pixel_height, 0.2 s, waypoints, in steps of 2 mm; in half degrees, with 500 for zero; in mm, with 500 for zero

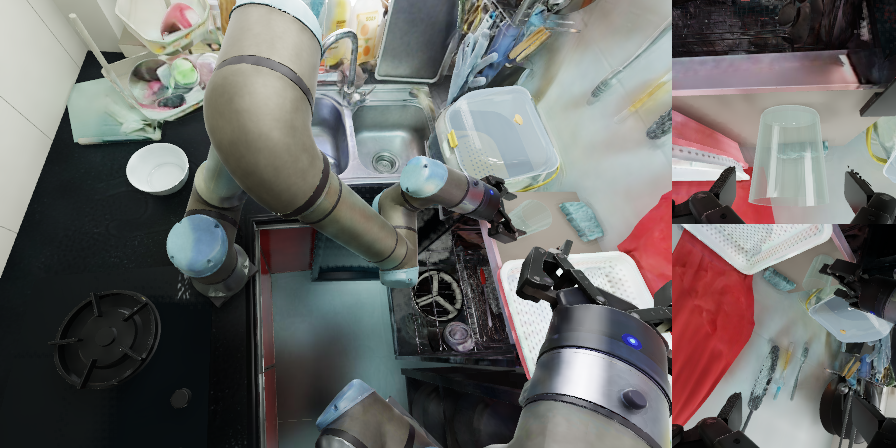R 333 293 88, 67 33 66, -74 32 59, 87. L 483 597 292, 91 41 -3, 3 0 100, 87. Camera 1373, 10 92 39, 99 -10 0

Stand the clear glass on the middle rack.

R612266540500500500501 L524219381500500500501
